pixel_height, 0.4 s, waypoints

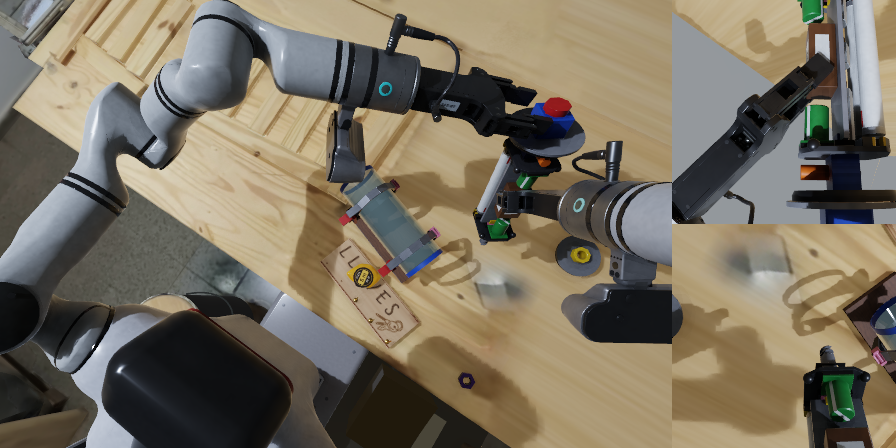R 200 466 127, -4 93 35, -100 -4 -1, 29. L 171 360 197, 96 29 -8, -4 40 91, 45. Camera 763, -10 97 20, 99 10 0

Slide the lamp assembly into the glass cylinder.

R519197297500500500471 L553117391500500500501
